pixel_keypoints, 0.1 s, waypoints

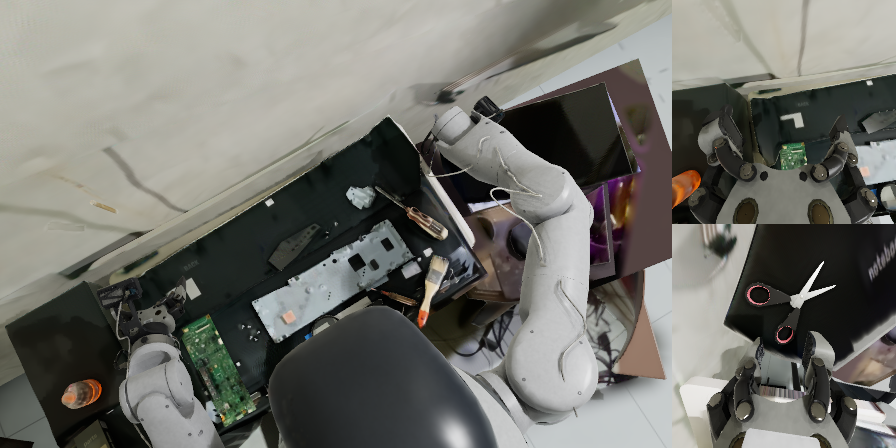R 324 -188 1386, 25 0 97, 67 72 -17, 55. L -366 131 1073, -30 -58 75, 92 -37 9, 121. Camera 1251, 0 -23 -97

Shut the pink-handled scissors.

R621388515611380514634413513
